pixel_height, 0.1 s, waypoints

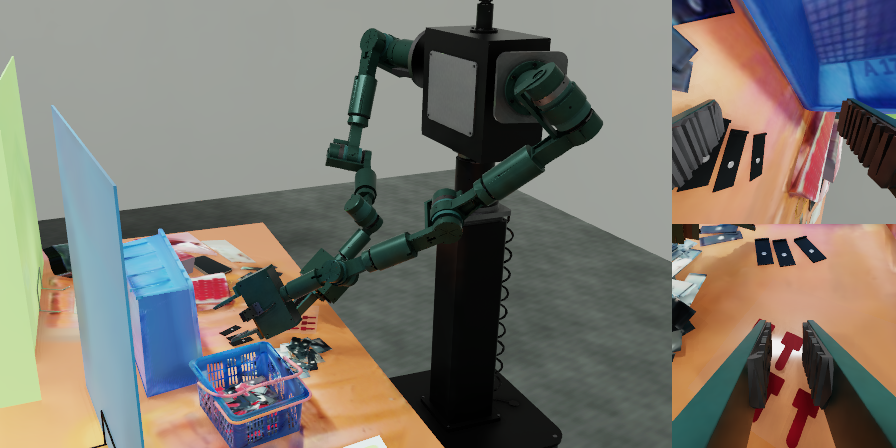R -102 873 1754, -67 67 -32, -44 0 90, 21. L -256 846 1640, -83 52 19, -47 -85 25, 80. Camera 911, 0 34 94, 100 0 0

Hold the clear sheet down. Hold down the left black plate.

R296313030500500500500 L225322062500500500500
